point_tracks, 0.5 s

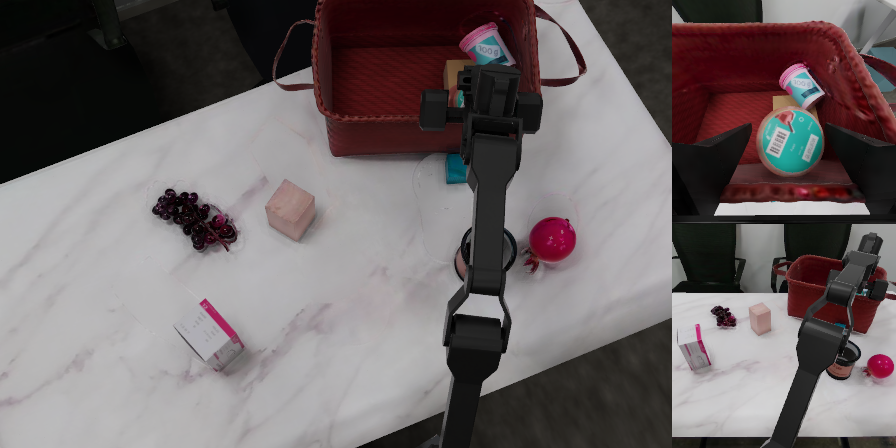R 227 -208 1420, 3 -47 88, 100 3 -1, 85. Camera 1453, 0 -30 -95
0: (483.9, 124.2, 1.314)
1: (442.7, 95.9, 1.420)
2: (507.1, 97.9, 1.419)

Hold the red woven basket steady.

0: (489.7, 126.6, 1.258)
1: (446.6, 93.8, 1.362)
2: (513.8, 95.9, 1.361)
